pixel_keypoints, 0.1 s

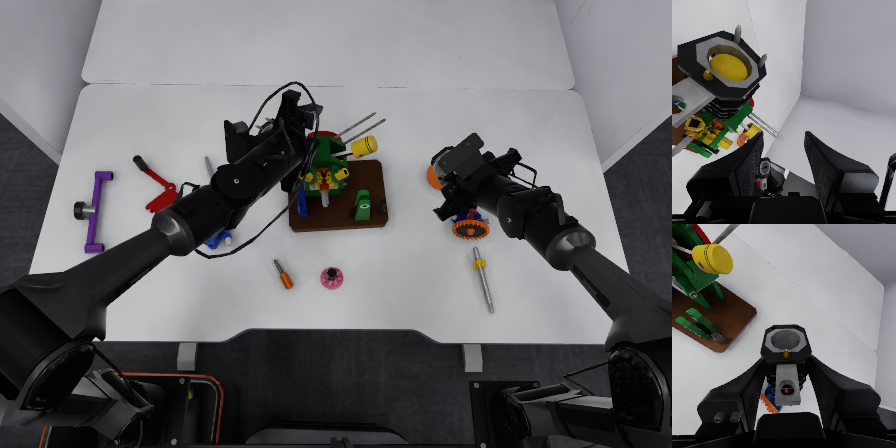R 221 -88 794, -16 -32 93, 77 -63 -8, 54. L -38 -157 708, 44 -55 71, 9 -76 -65, 52. Camera 849, 2 -39 -92

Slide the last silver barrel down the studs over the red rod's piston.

R653447475610417468626403473 L457415515494334518494391509
